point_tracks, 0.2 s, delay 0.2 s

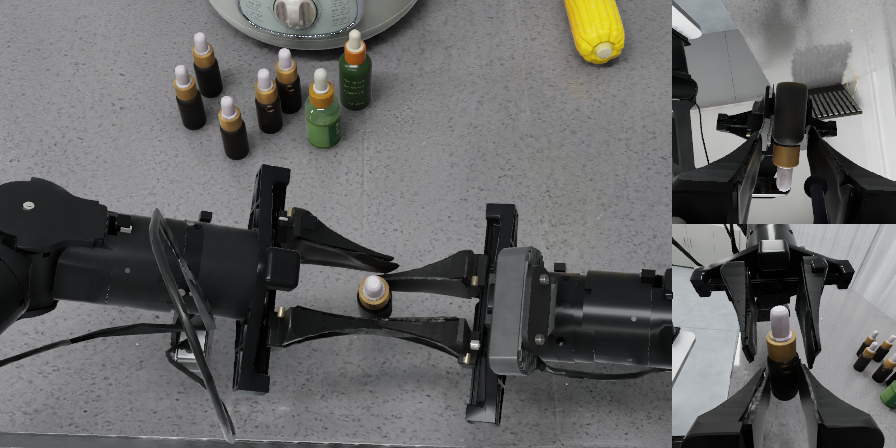R 36 55 608, -94 -3 34, 14 -94 30, 21. L 20 46 582, 95 16 26, 8 -95 31, 35. Camera 690, -2 -51 -86
0: (569.6, 316.1, 0.567)
1: (384.7, 333.5, 0.602)
2: (392.3, 275.0, 0.614)
10: (183.3, 266.1, 0.551)
11: (369.1, 253.4, 0.591)
12: (363.6, 335.3, 0.574)

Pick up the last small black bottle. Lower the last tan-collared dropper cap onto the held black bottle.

0: (556.8, 323.9, 0.571)
1: (376.5, 328.8, 0.612)
2: (383.8, 285.5, 0.621)
10: (176.3, 257.8, 0.539)
11: (364.3, 240.4, 0.587)
12: (349.0, 349.8, 0.572)
